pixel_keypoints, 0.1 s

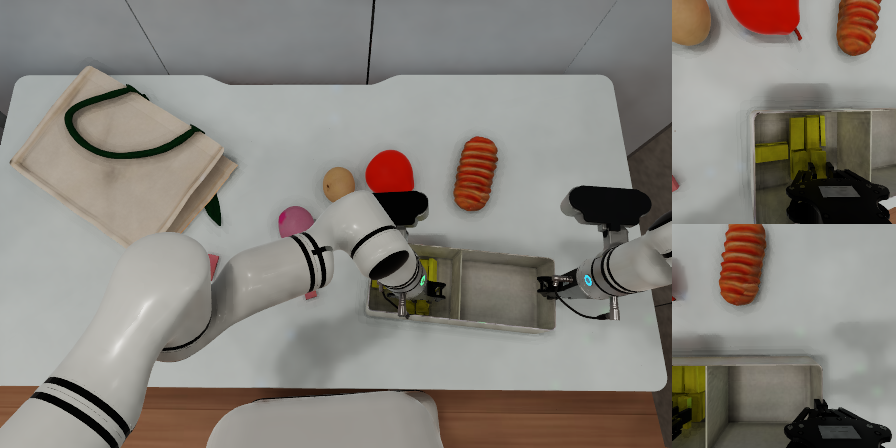R 347 112 773, 2 30 95, 99 10 -5, 2. L 141 120 797, 32 32 89, 94 -1 -33, 19. Camera 841, -1 -30 -96

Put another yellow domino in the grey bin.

R751583500710603500721605500 L573587499592610503580610495
